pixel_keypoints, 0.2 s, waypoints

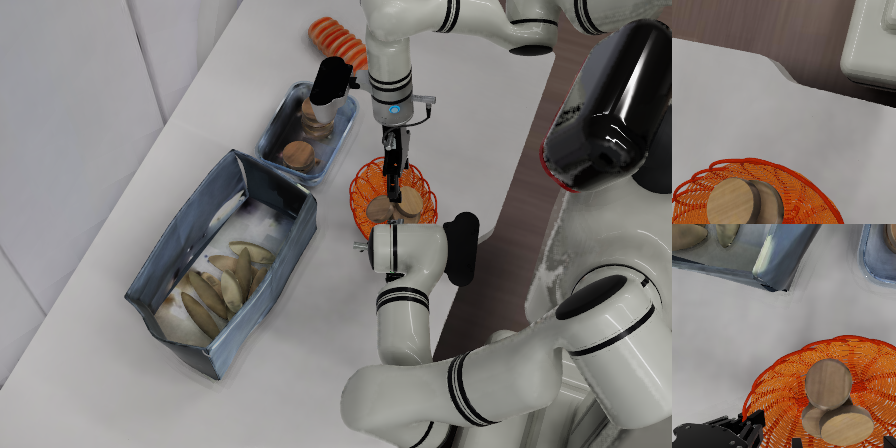R 96 -70 1338, 11 64 76, 21 -77 61, 61. L 94 46 1357, 6 5 100, -10 99 -4, 6. Camera 1227, 0 -52 -86

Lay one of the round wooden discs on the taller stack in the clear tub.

R553351506553465506563407506 L561542500559554500561535500
